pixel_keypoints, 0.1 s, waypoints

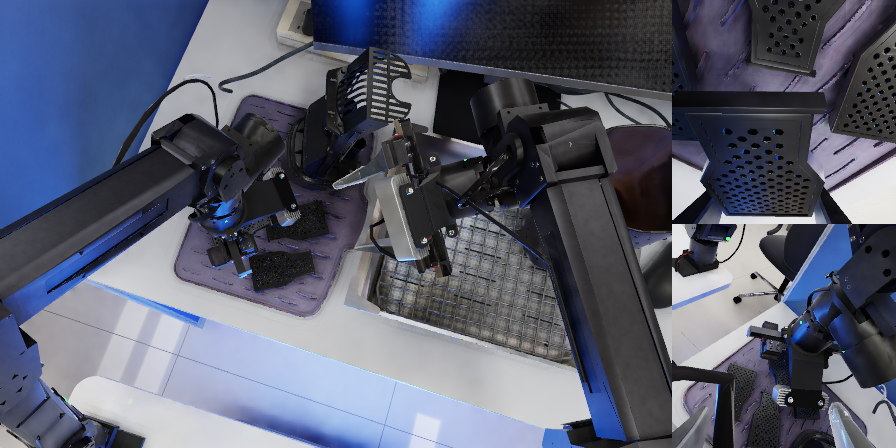R 24 -11 570, -91 22 36, -30 -94 -17, 69. L -161 12 748, -14 31 94, 38 90 -23, 51. Camera 771, -1 -30 -96

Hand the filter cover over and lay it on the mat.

R632443500535544500509423498 L378466503375548490363496489
